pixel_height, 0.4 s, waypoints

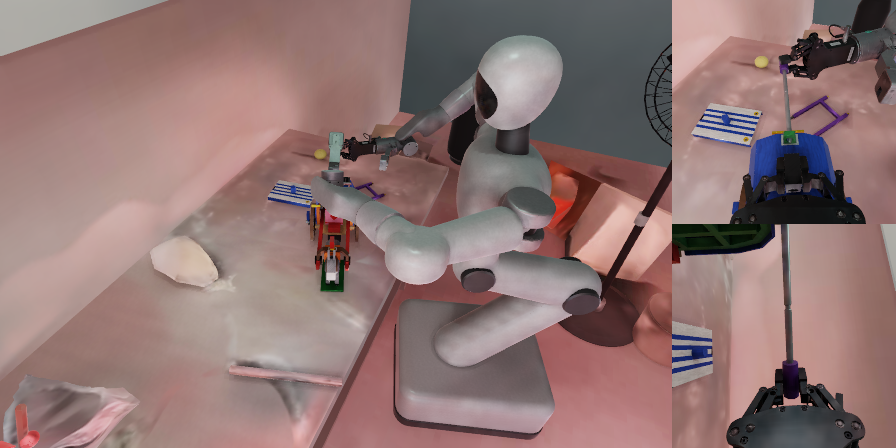R 11 801 1301, -98 0 -22, 0 -100 0, 15. L -2 780 1097, 3 50 86, 100 0 -4, 16. Camera 1016, 0 66 75, 100 0 0

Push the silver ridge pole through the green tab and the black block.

R339162216500500500485 L336179236500500500484
